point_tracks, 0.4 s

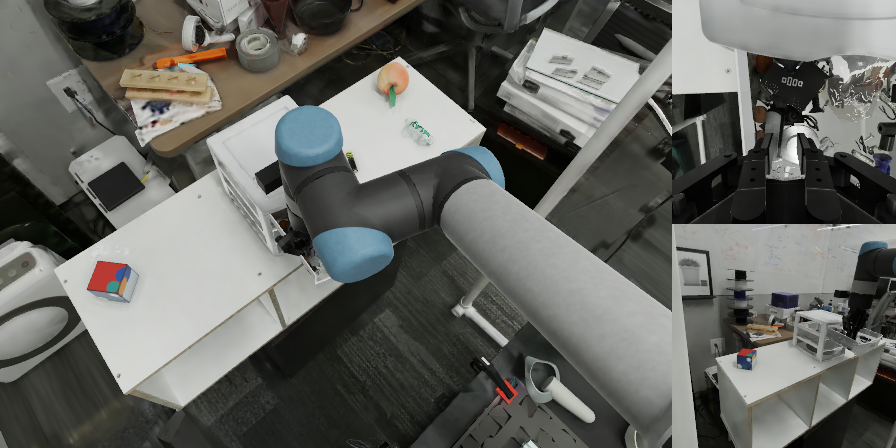R -32 32 769, 0 45 89, 80 -53 27, 23. Camera 844, 0 -46 -89
0: (313.8, 208.2, 0.662)
1: (306.1, 250.2, 0.763)
2: (327.1, 236.3, 0.774)

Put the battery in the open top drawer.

0: (313.4, 202.0, 0.646)
1: (305.6, 245.8, 0.747)
2: (327.0, 231.7, 0.759)
